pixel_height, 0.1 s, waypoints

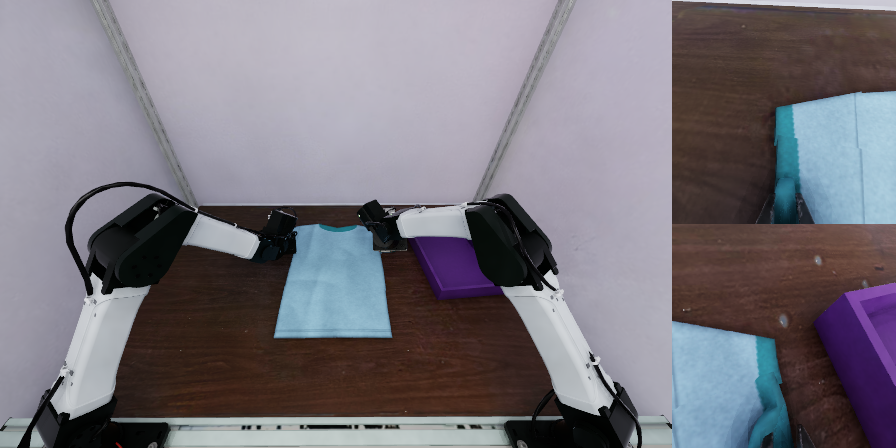R 192 555 589, 36 69 63, 93 -27 -23, 13. L -181 558 594, -10 59 80, 99 0 12, 12. Camera 575, 0 63 78, 100 0 0

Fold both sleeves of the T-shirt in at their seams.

R392244012499500501487 L281241015500499501488
